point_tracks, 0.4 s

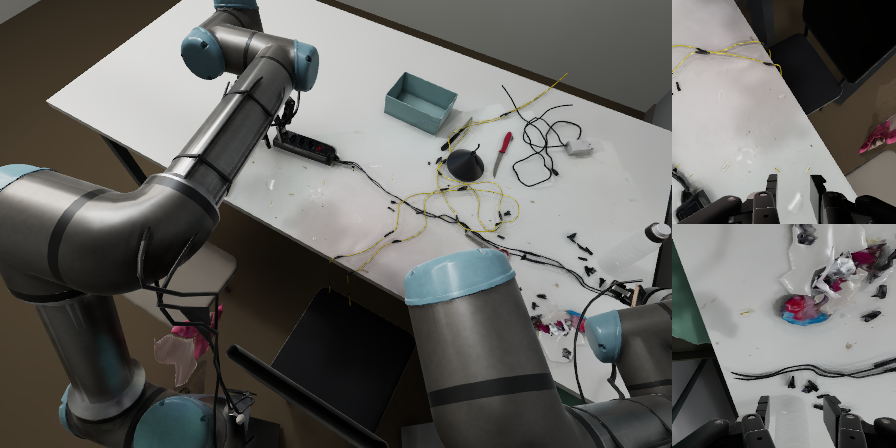R 634 165 837, 28 7 96, -81 -52 28, 48. L -148 -201 916, 11 66 74, -87 42 -25, 30. Camera 952, 2 -49 -87
0: (654.9, 307.0, 0.722)
1: (643.0, 308.7, 0.828)
2: (611.0, 290.8, 0.847)
10: (261.4, 93.9, 0.828)
11: (264.4, 143.7, 0.910)
12: (283.6, 136.1, 0.923)

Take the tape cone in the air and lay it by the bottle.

0: (655.6, 310.2, 0.711)
1: (643.7, 311.8, 0.816)
2: (610.5, 293.1, 0.836)
10: (261.4, 93.9, 0.828)
11: (264.4, 143.8, 0.910)
12: (283.6, 136.1, 0.923)
